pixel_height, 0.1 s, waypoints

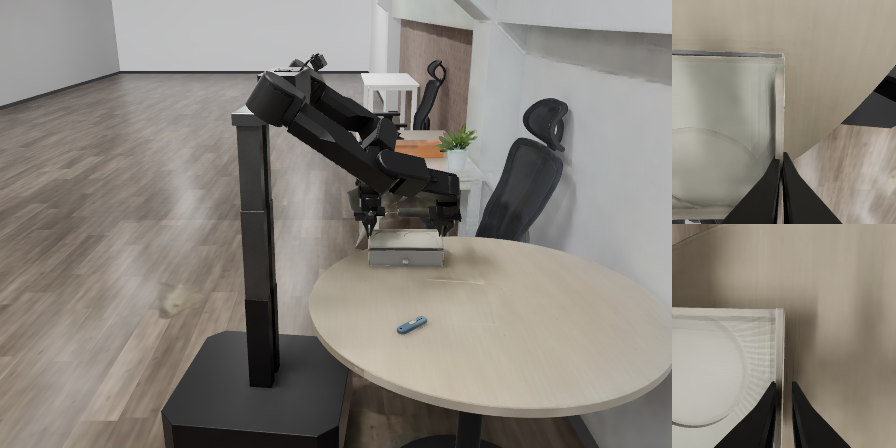R 355 709 1851, 1 93 35, 100 0 -3, 11. L 112 717 1854, 1 100 -1, -100 1 5, 2. Base. Camera 799, 0 34 94, 100 0 0

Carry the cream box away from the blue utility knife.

R441230100496499500522 L369236079499500500498 B500500500
